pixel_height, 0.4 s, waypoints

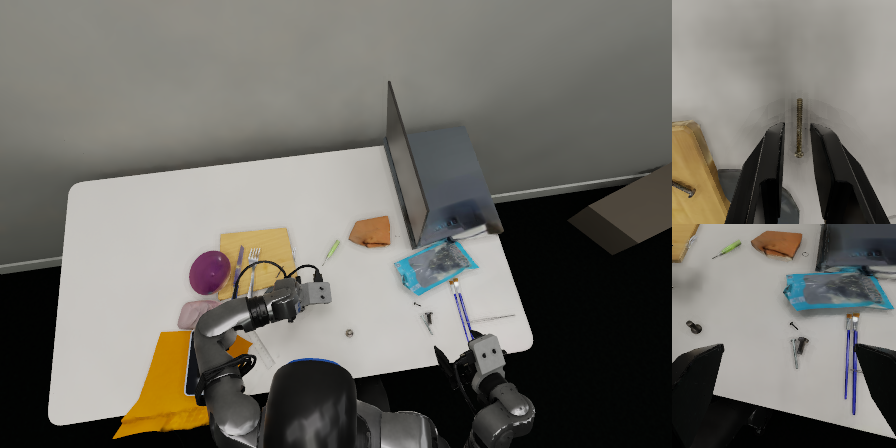R 255 825 77, -33 60 73, 93 6 37, 82. L -78 1001 185, 10 99 1, 14 0 -99, 16. Camera 1020, 1 93 38, 100 -1 0

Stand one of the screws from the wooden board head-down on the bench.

R456342194 L295305015490497561501
